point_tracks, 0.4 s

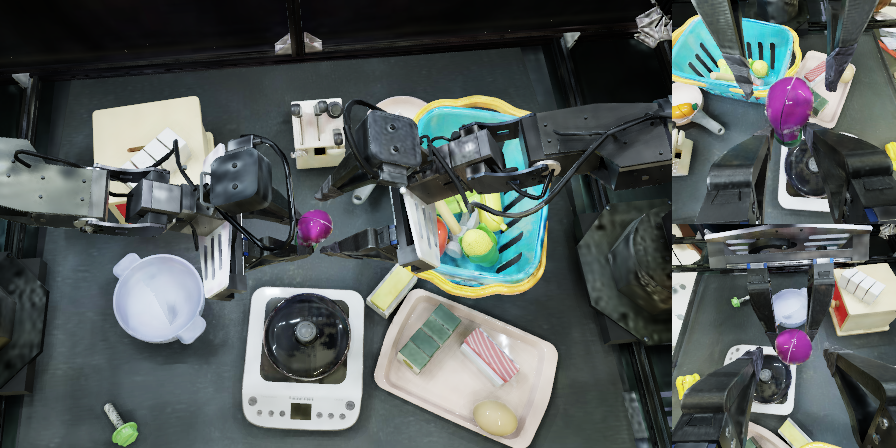R -8 -2 662, -85 28 45, -9 -91 41, 52. L -38 14 696, 82 16 55, 9 91 -40, 24. Camera 890, -1 -40 -92
0: (436.8, 186.0, 0.609)
1: (331.4, 255.3, 0.648)
2: (325.6, 191.1, 0.677)
10: (195.3, 218.5, 0.631)
11: (302.3, 256.2, 0.687)
12: (299.4, 218.1, 0.705)

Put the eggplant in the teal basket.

0: (421.9, 189.9, 0.615)
1: (318.4, 257.9, 0.654)
2: (313.1, 194.3, 0.683)
10: (195.4, 218.4, 0.630)
11: (301.5, 245.6, 0.692)
12: (300.2, 228.3, 0.700)
